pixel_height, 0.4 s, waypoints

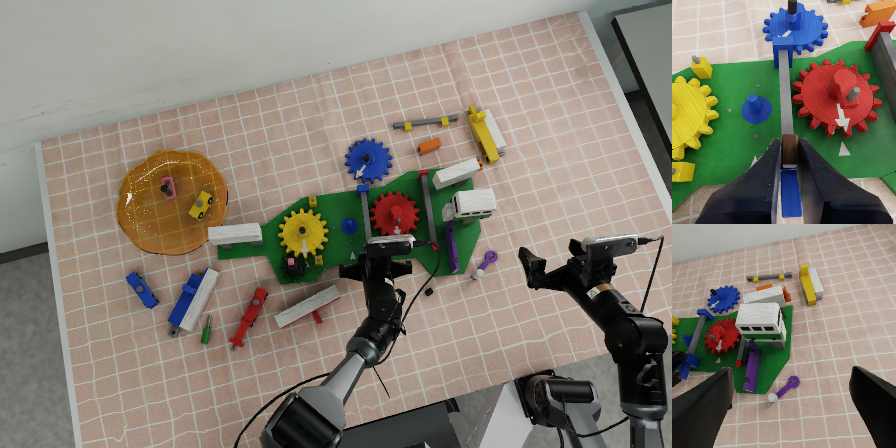R 375 922 197, -22 69 69, 97 13 18, 90. L 76 1105 238, -4 71 70, 100 0 6, 12. Camera 1180, 0 97 26, 100 0 0

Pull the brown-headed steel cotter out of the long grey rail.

R549251257500500500499 L372247096502500500488
